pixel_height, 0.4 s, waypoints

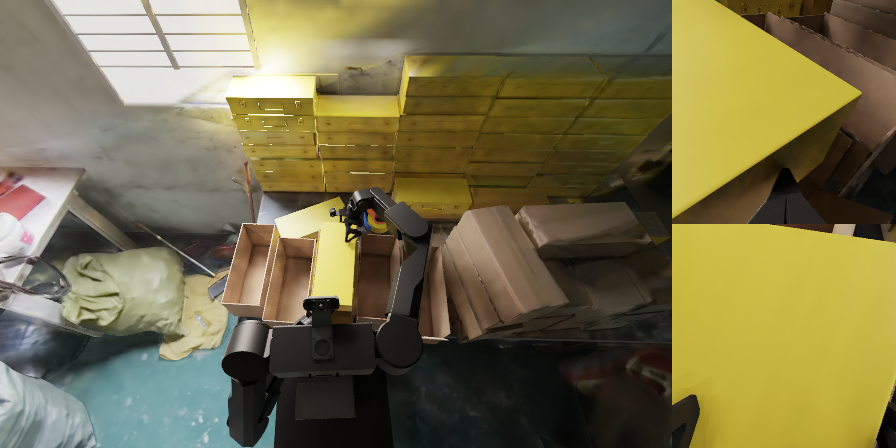R 21 1089 651, -37 87 -32, -21 26 94, 100. L -27 1126 333, 72 29 63, 69 -14 -71, 0. Camera 1335, -1 84 54, 100 2 0

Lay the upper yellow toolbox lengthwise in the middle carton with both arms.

R340243191498491501499 L332307183491489519500
